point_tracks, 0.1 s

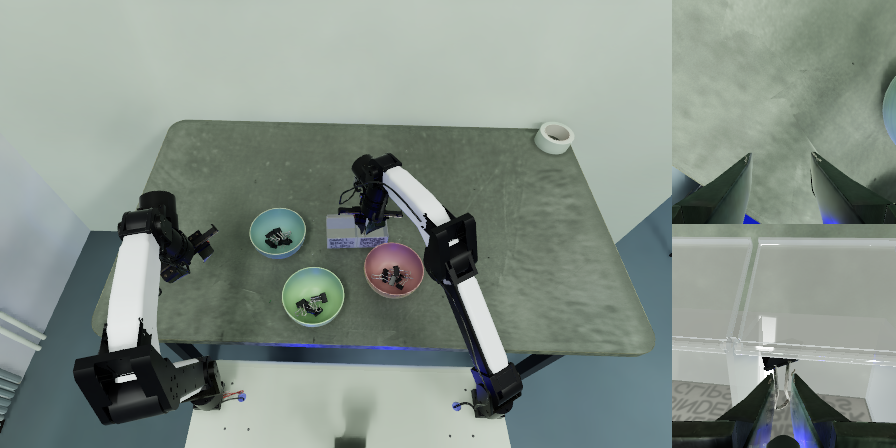R 77 20 1059, -15 62 77, 99 6 15, 9. L -310 90 854, 0 35 94, 76 -61 23, 35. Camera 922, 1 -56 -83
0: (374.6, 202.1, 0.967)
1: (359.2, 230.8, 1.057)
2: (369.5, 231.5, 1.061)
10: (173.8, 249.0, 0.742)
11: (205.6, 257.0, 0.860)
12: (184.4, 272.9, 0.848)

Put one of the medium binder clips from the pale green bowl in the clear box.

0: (374.0, 203.7, 0.974)
1: (356.5, 231.6, 1.064)
2: (371.0, 232.5, 1.070)
10: (173.7, 249.1, 0.742)
11: (205.4, 257.2, 0.860)
12: (184.6, 272.8, 0.848)
